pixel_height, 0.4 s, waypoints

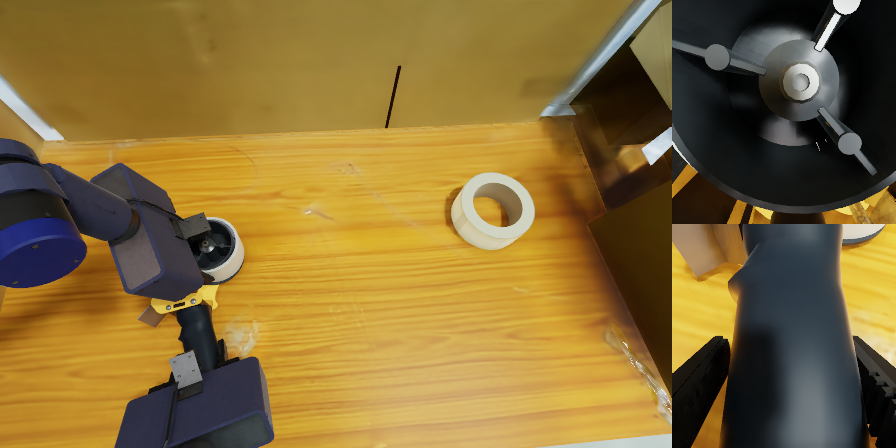R -155 542 45, -24 71 66, 94 -1 34, 47. L -182 532 183, 20 97 12, 48 1 -88, 77. Camera 575, 3 92 40, 100 -4 0

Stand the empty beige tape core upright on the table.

R202357033500500500456 L191250056500500500459
